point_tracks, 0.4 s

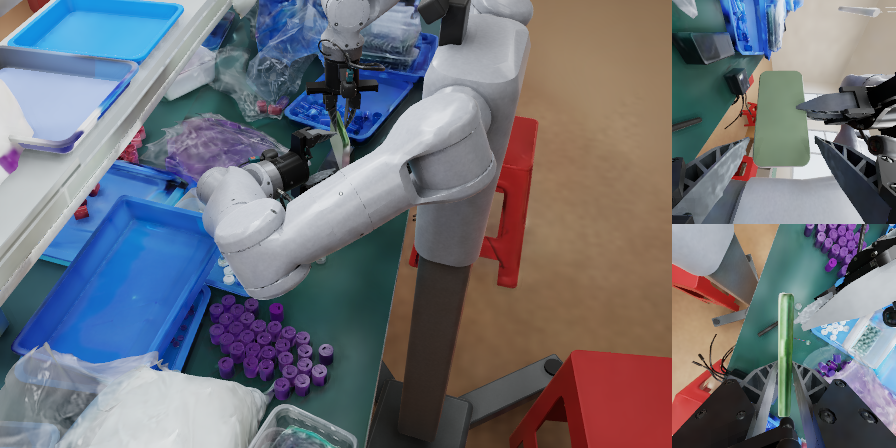R 9 -200 1329, -4 81 58, -98 7 -17, 15. L -3 -140 1302, 75 -36 56, 5 -81 -59, 81. Camera 1024, 0 -73 -68
0: (343.2, 70.3, 1.259)
1: (348.8, 125.7, 1.332)
2: (331.9, 126.5, 1.327)
10: (286.7, 172.8, 1.235)
11: (335.7, 131.4, 1.272)
12: (333.0, 175.6, 1.331)

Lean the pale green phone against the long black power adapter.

0: (341.4, 79.9, 1.315)
1: (346.9, 132.2, 1.388)
2: (337.5, 132.8, 1.387)
10: (256.9, 178.1, 1.187)
11: (308.4, 134.7, 1.225)
12: (306.6, 181.0, 1.285)
